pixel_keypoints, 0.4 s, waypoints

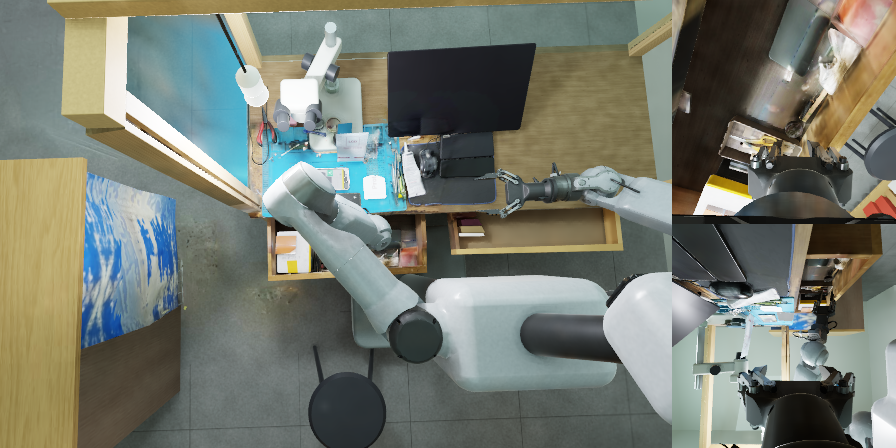R 392 -81 993, -98 5 17, 4 99 -10, 89. L 45 125 1252, -19 33 92, 50 84 -20, 42. Camera 1164, 0 -10 -100

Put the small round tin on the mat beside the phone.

R685453500638428500641486500 L528535524521563517509539516
